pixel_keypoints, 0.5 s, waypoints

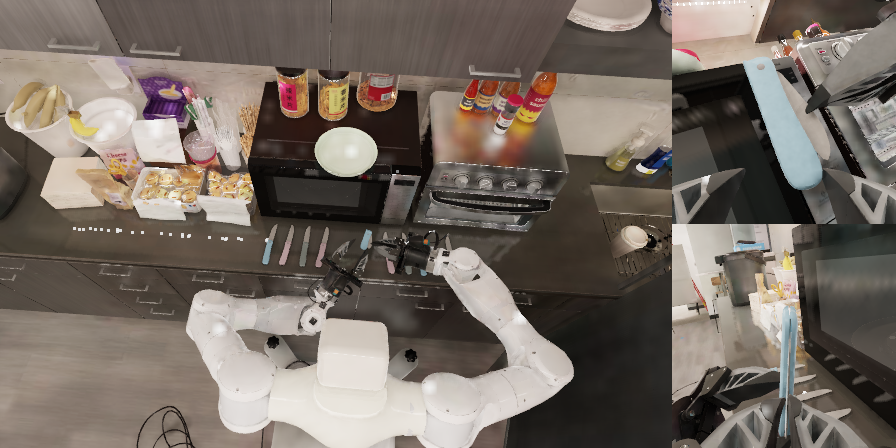R 118 59 1176, -92 -25 28, 38 -71 60, 1. L 72 68 1208, 56 -83 3, 81 56 18, 43. Camera 1216, 2 -50 -87

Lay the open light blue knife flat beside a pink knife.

R581528460543529491544525486 L498576498525534497513522499
